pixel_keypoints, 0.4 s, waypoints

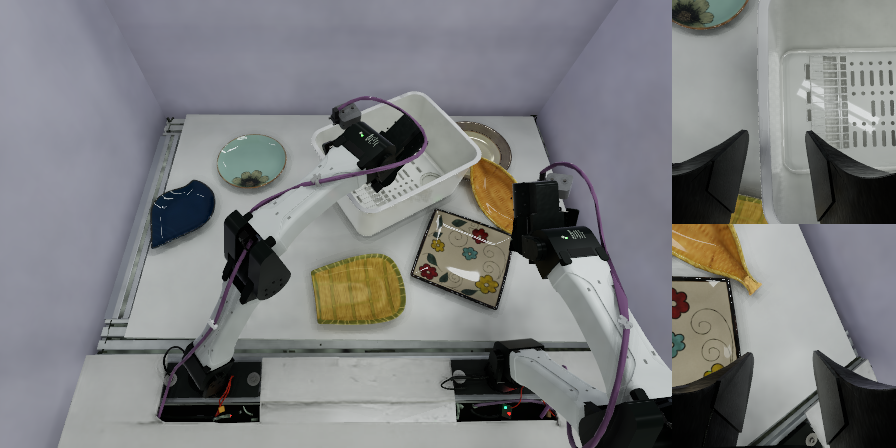R 428 38 772, 59 -13 80, 80 19 -56, 51. L 20 -119 824, -37 -31 88, 89 -41 23, 50. Camera 863, 0 -50 -87

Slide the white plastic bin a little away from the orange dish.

R696544500686522502727534498 L530436501517411499492426498
